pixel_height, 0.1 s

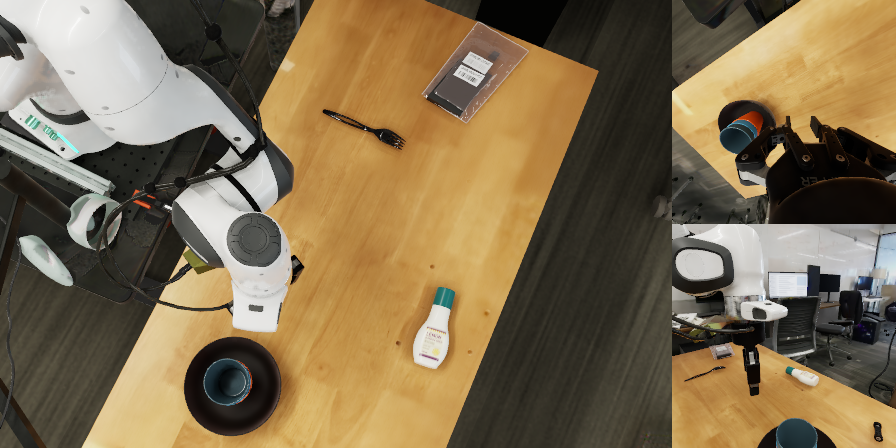R -115 1272 197, -3 100 -6, 78 7 62, 40. Camera 1420, 0 97 25, 100 0 0

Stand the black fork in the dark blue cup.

R274271151499494495499
